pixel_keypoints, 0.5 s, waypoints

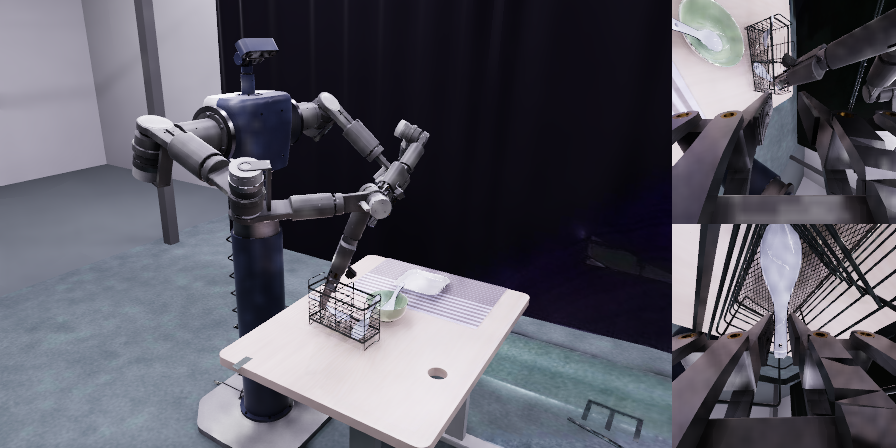R -35 215 1443, -36 87 33, -8 32 -94, 17. L 103 -17 1524, -53 75 -39, -38 -62 -68, 30. Camera 781, 0 -94 -34

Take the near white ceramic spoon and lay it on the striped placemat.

R508482466489537462489541472 L554448500531483498537501502
